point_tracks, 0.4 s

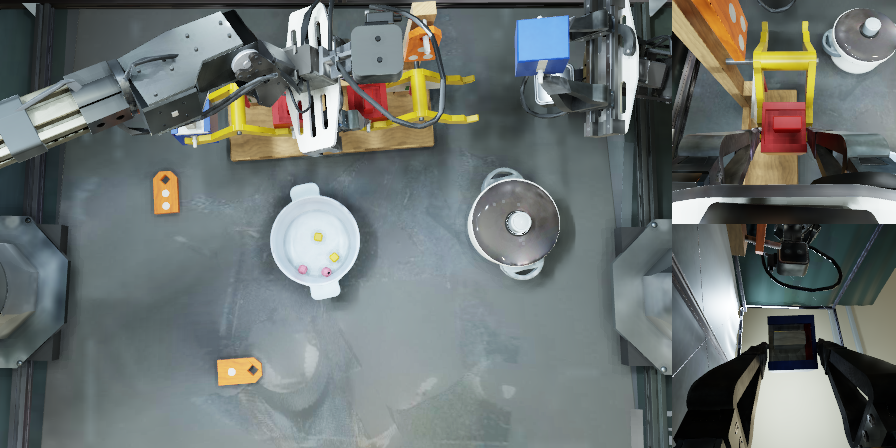R 214 -171 615, -87 1 -49, 1 100 0, 40. L 26 -143 715, 56 4 83, 8 99 -10, 40. Camera 857, -1 -12 -99
0: (624.6, 68.3, 0.674)
1: (548.2, 25.1, 0.615)
2: (548.8, 84.5, 0.615)
10: (295.5, 77.0, 0.616)
11: (360.1, 126.8, 0.712)
12: (355.9, 77.2, 0.718)

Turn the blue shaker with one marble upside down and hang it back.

0: (625.8, 71.0, 0.673)
1: (549.8, 48.0, 0.614)
2: (550.1, 67.9, 0.614)
10: (295.6, 77.1, 0.616)
11: (358.7, 110.2, 0.714)
12: (357.3, 93.7, 0.716)
